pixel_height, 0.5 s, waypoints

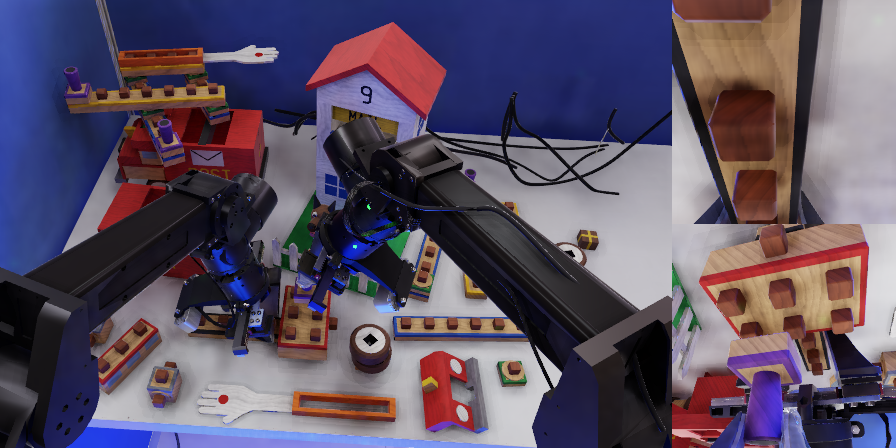R -16 571 448, -45 87 19, -32 5 -95, 18. L -70 684 442, 27 96 -2, 6 0 100, 31. Camera 701, 2 73 68, 100 -3 0

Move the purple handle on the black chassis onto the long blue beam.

R309270135500500500482 L269329014499502502469
